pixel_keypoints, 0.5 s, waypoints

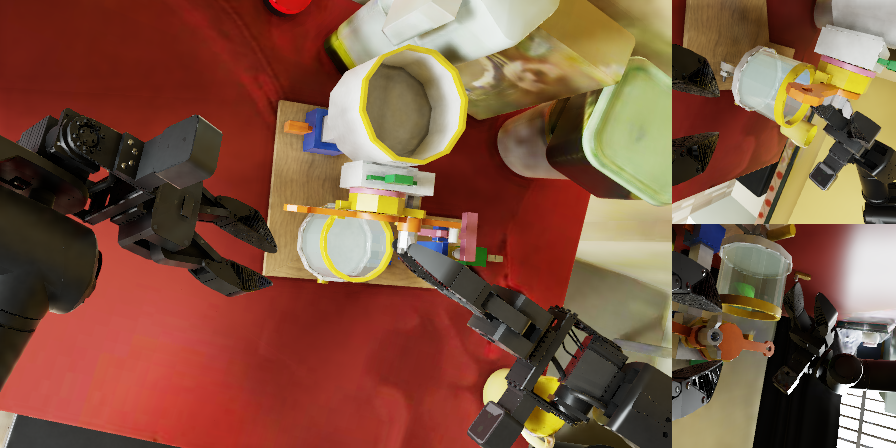R 74 25 752, -80 -56 -22, 22 7 -97, 49. L -75 43 787, 66 41 63, -9 88 -47, 35. Camera 868, 37 -1 -93

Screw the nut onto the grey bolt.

R659629501561530504584541498 L341492500427598499434523501
